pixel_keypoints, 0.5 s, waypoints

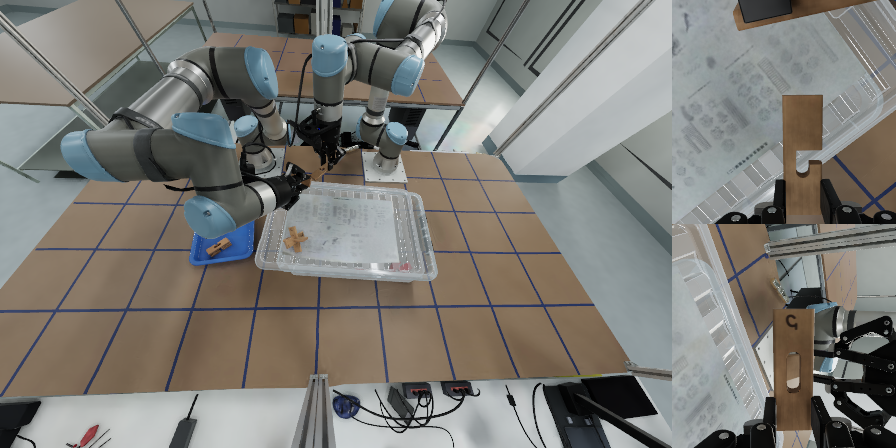R -96 -129 573, 40 -39 83, 29 -81 -52, 28. L -32 -209 660, -6 50 87, -76 -59 28, 28. Camera 819, 6 -49 -87

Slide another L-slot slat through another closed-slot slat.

R458448541480437518481428543 L492365499489409493493414505
